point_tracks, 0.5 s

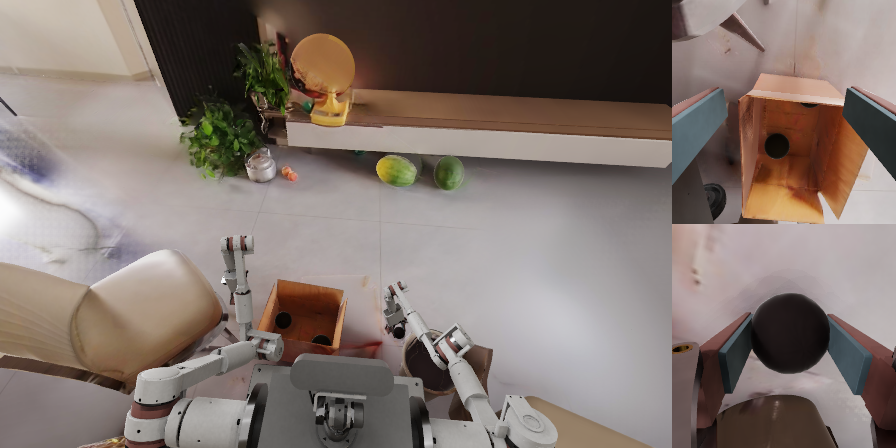R 302 522 1494, 27 74 61, 88 -45 15, 50. L -355 275 1177, -6 67 74, 5 -74 67, 78. Camera 1478, 3 -67 -74
0: (394.8, 318.3, 1.421)
1: (392.4, 335.7, 1.489)
2: (404.9, 328.5, 1.499)
10: (236.9, 279.2, 1.088)
11: (245.8, 285.0, 1.210)
12: (239.2, 308.1, 1.144)

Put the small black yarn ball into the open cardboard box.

0: (394.7, 317.5, 1.417)
1: (395.9, 333.1, 1.487)
2: (400.9, 330.3, 1.492)
10: (237.2, 279.5, 1.087)
11: (246.2, 285.4, 1.209)
12: (239.5, 308.5, 1.143)
